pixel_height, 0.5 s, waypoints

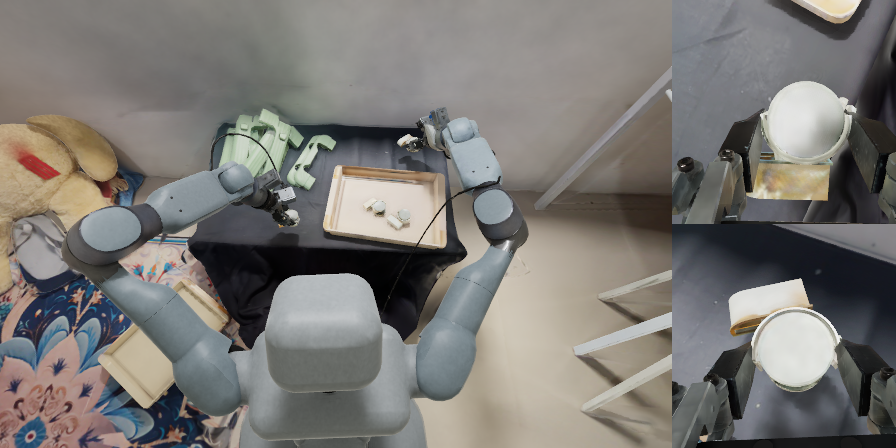R 285 1038 900, -25 79 56, 91 0 41, 50. L -146 1036 587, 39 91 15, 36 0 -93, 50. Camera 1525, 0 88 48, 100 0 0

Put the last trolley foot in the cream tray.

R420183479501567500483 L345205480500520501483
